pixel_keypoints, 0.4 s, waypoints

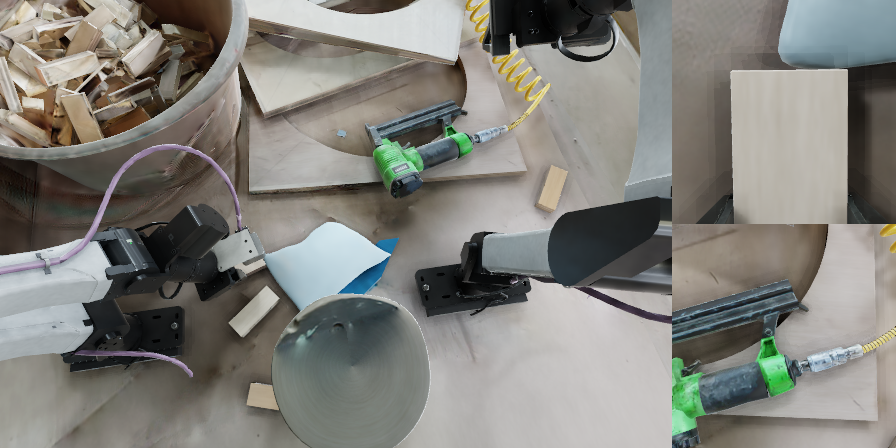R 257 -255 504, -4 -13 99, 99 -12 3, 90. L -188 85 694, 35 17 92, 45 83 -32, 35. Camera 697, 0 -35 -94

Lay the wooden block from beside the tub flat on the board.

L346527384398553413385526407
